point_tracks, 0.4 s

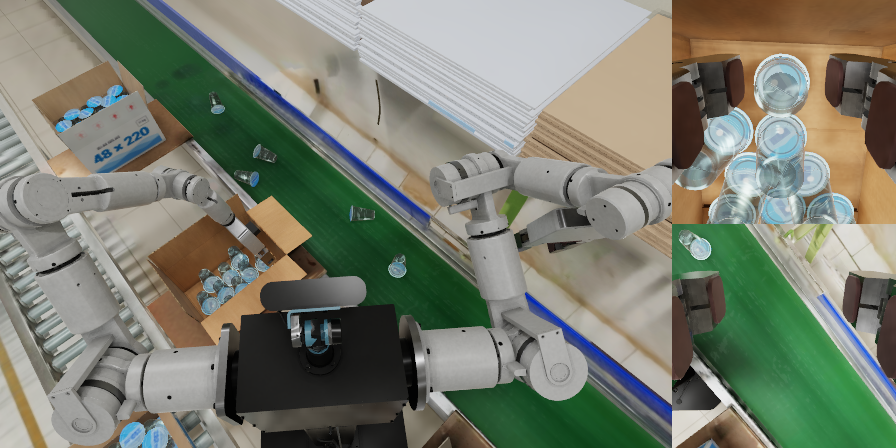R 467 58 993, 1 26 97, 100 -4 0, 101. L -243 99 1366, 18 40 90, 68 61 -40, 76. Camera 1313, -2 -54 -84
0: (553.9, 236.4, 0.877)
1: (504.0, 248.9, 0.992)
2: (553.8, 246.8, 0.993)
10: (249.8, 240.7, 1.258)
11: (271.9, 263.0, 1.347)
12: (254.4, 244.5, 1.386)

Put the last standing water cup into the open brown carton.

0: (554.1, 236.5, 0.877)
1: (504.1, 249.0, 0.992)
2: (553.9, 246.9, 0.993)
10: (244.5, 232.6, 1.210)
11: (267.9, 256.6, 1.297)
12: (249.8, 237.5, 1.337)
